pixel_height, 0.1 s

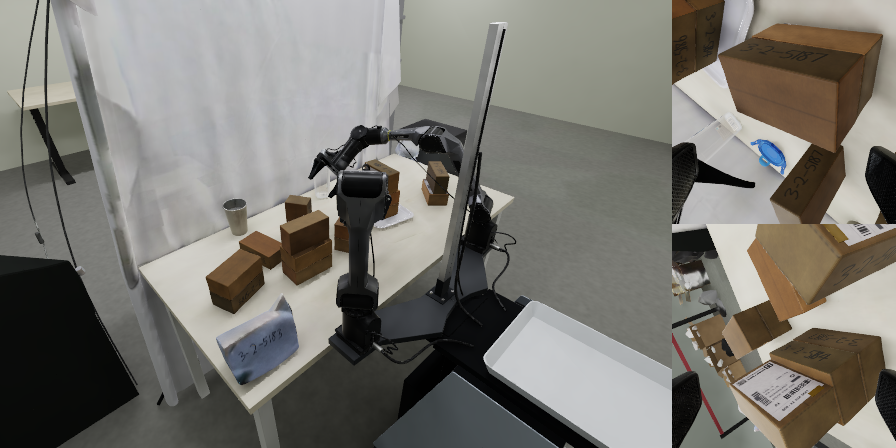R -50 598 1120, -62 60 -51, 62 77 15, 99. L 62 618 997, -7 73 68, -43 59 -68, 99. Camera 815, 0 56 83, 100 0 0

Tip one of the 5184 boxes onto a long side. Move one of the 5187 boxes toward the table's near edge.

R332179228512505495500 L359210193496502501500
